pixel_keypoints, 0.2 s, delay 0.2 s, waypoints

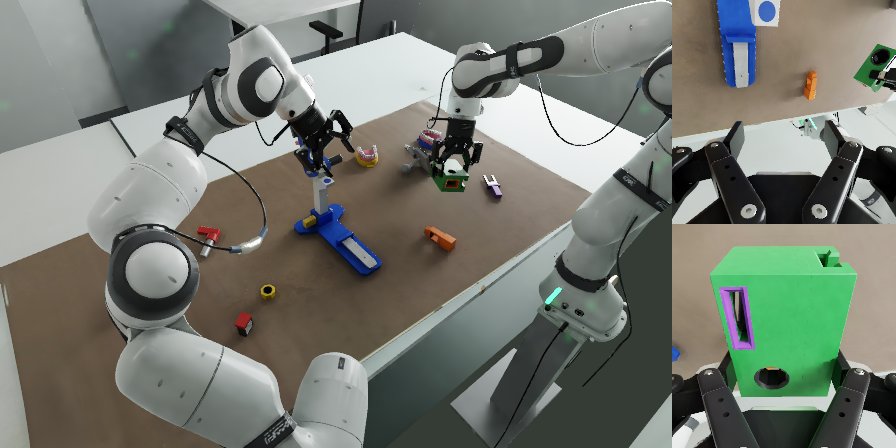R 335 -139 1187, -7 93 35, 98 0 19, 71. L 11 -142 963, 53 61 58, 64 -74 20, 78. Camera 868, 0 -71 -70

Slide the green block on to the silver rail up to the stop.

R616352481597414457612420460 L505346537543380537517425532
